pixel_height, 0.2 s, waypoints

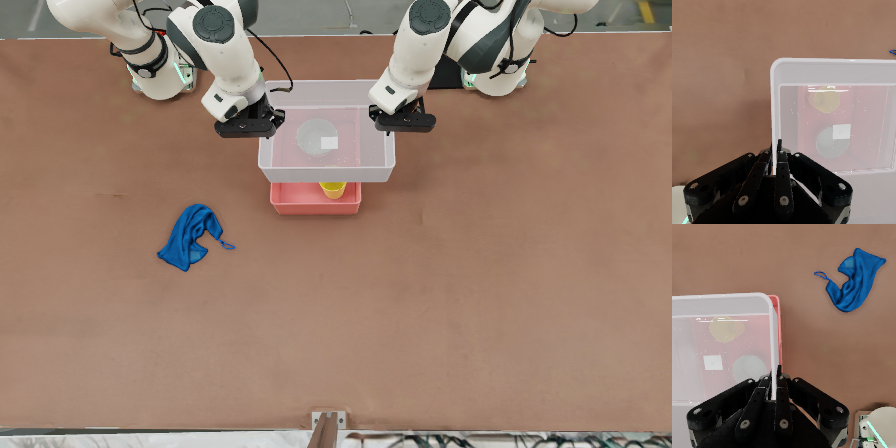R -193 874 530, 5 100 1, -100 5 2, 7. L 118 871 535, -8 100 -1, -100 -8 2, 7. Camera 1081, -2 95 32, 100 2 0

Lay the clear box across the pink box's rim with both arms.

R256131208499498496493 L379129213501499500493
